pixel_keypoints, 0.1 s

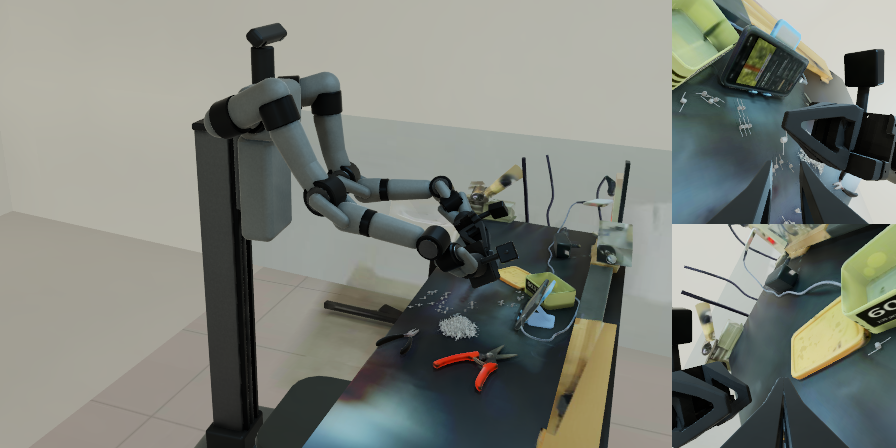R 394 91 1857, 66 -6 75, 31 93 -19, 0. L 379 61 1914, 26 54 -80, -51 -63 -59, 17. Base. Camera 816, 0 -94 -34

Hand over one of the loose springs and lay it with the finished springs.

R633568501657550500660562501 L630499497645529496651544498 B500500500
